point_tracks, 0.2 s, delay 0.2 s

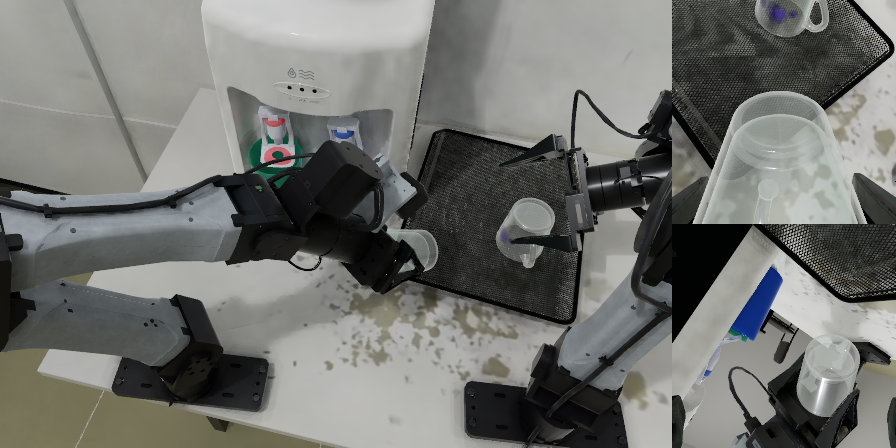R 237 -29 701, -86 14 49, 12 99 -7, 98. L 81 38 700, 68 21 70, 52 53 -67, 69. Camera 719, 0 -58 -82
0: (619.5, 185.3, 0.642)
1: (510.3, 157.5, 0.705)
2: (523.6, 246.3, 0.697)
10: (335.6, 234.9, 0.616)
11: (419.4, 273.1, 0.670)
12: (378.7, 234.6, 0.729)

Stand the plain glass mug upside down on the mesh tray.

0: (576.0, 158.5, 0.642)
1: (465.4, 144.1, 0.696)
2: (490.4, 231.8, 0.687)
10: (339.7, 224.5, 0.605)
11: (431.1, 251.2, 0.653)
12: (396.0, 216.3, 0.706)
